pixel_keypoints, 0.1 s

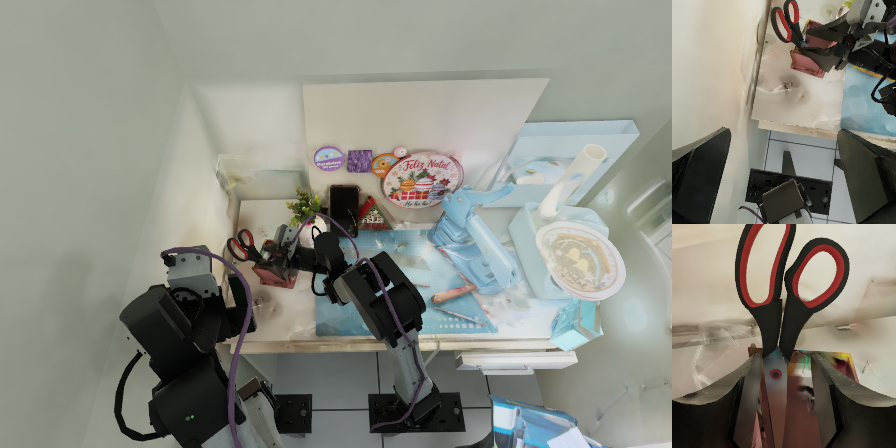R -179 83 979, -97 -16 16, 22 -86 45, 40. L -204 136 662, -12 -41 90, 99 -14 6, 87. Camera 985, -2 -51 -86

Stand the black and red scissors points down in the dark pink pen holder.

R491562477441572483449533488 L368693500413611500350626500
